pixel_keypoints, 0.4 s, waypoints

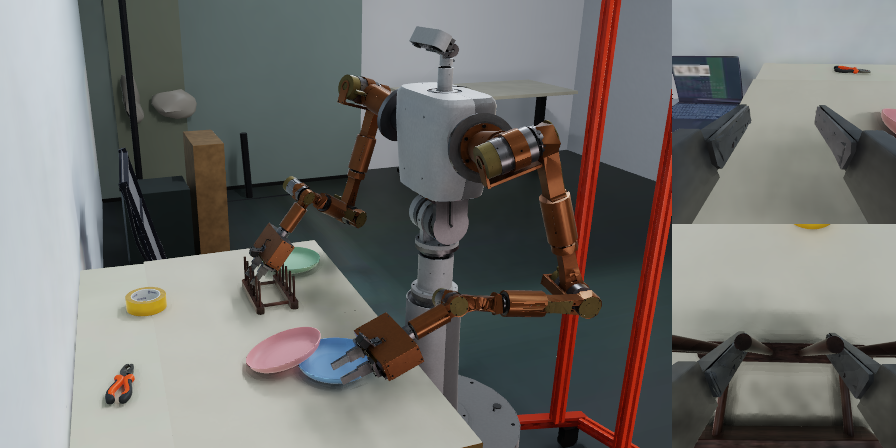R -245 153 2009, -57 82 8, -34 -32 88, 58. L 13 302 1410, -87 46 -18, -34 -31 89, 48. Camera 906, 0 -94 -34

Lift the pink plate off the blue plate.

R441506491420564491414550487 L554678493500707498502720506
